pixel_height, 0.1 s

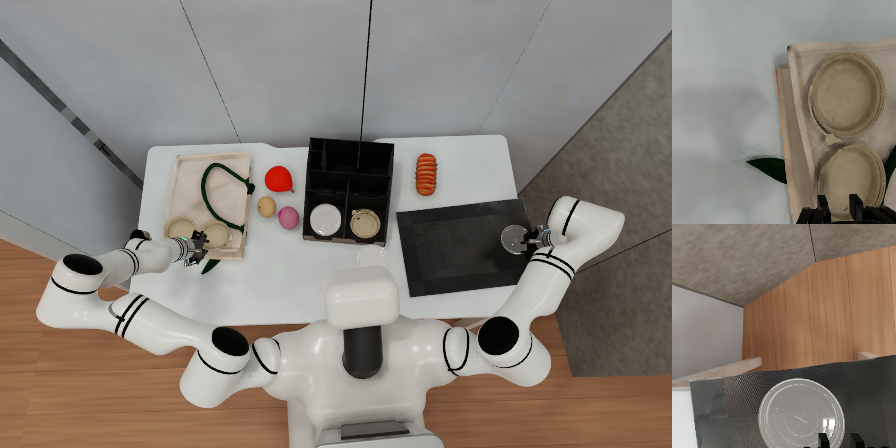R 530 1213 365, 0 98 18, -3 18 -98, 22. L -383 1158 355, 6 94 34, 15 -34 93, 23. Camera 1278, -1 94 34, 100 1 0

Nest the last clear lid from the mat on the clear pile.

R524249055500500500501 L204246120500500500499
